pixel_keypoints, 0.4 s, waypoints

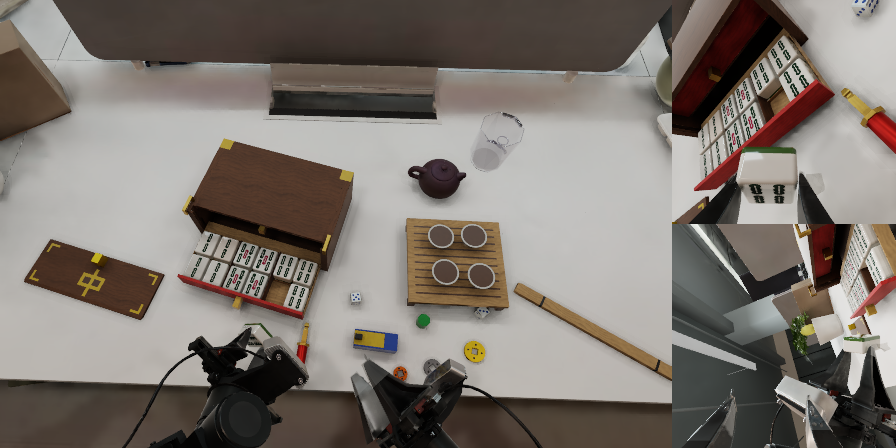R 36 195 547, -66 -68 32, -29 63 72, 43. L -125 180 649, 12 -49 86, 55 76 36, 32. Camera 750, 0 -44 -90

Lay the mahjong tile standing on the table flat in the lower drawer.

R597847500538713497519742503 L398757502426673500422658517
